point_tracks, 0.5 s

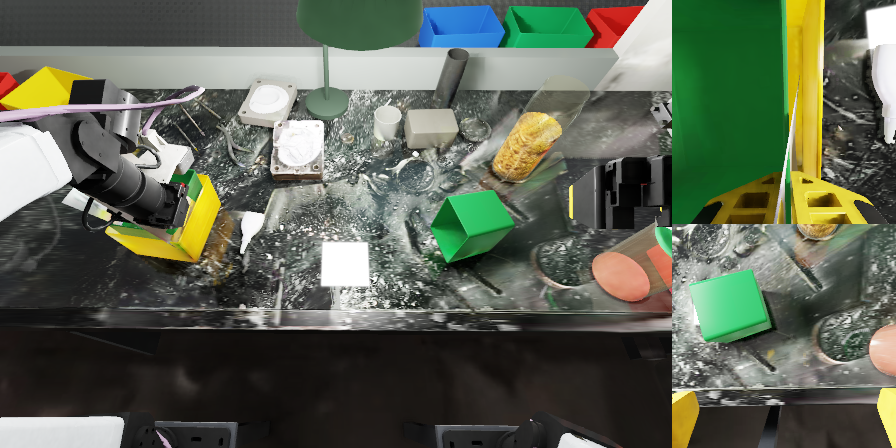R 321 -22 350, 0 3 100, 100 2 0, 94. L -266 -13 528, 0 26 96, 99 15 -5, 2. Camera 553, 0 -50 -87
0: (780.5, 188.9, 0.230)
1: (576.5, 203.4, 0.350)
2: (680.2, 205.0, 0.350)
10: (129.1, 189.4, 0.412)
11: (181.3, 217.2, 0.527)
12: (168.2, 215.2, 0.528)

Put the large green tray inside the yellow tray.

0: (780.5, 189.2, 0.230)
1: (576.3, 203.6, 0.350)
2: (680.7, 205.2, 0.350)
10: (134.3, 190.0, 0.422)
11: (188.3, 218.1, 0.537)
12: (168.0, 214.9, 0.538)
